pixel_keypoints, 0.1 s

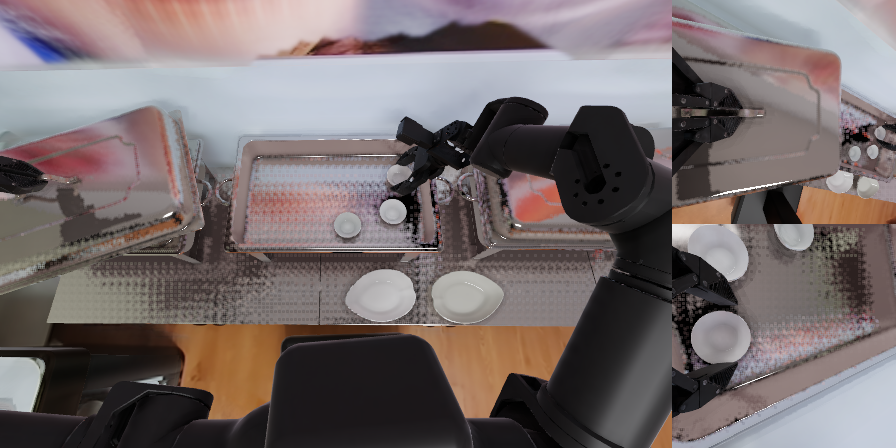R 169 -134 838, -43 18 89, 26 -91 32, 78. L -553 -80 557, 47 14 87, 33 89 -32, 10. Camera 903, -3 -33 -94

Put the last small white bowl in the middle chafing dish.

R591402489558451488565402492 L119402500207441502207428496
